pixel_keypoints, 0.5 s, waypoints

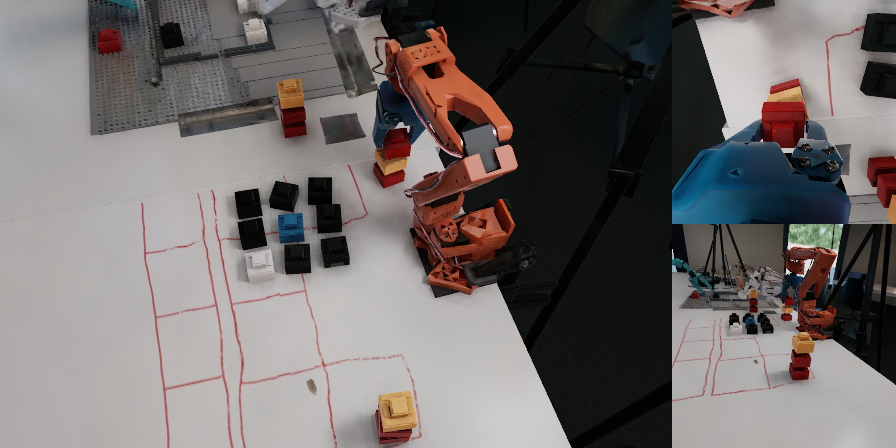R 76 -104 746, 2 53 85, -99 10 -4, 30. Camera 658, 0 -52 -85

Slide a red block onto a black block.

R558269488566372491537377491
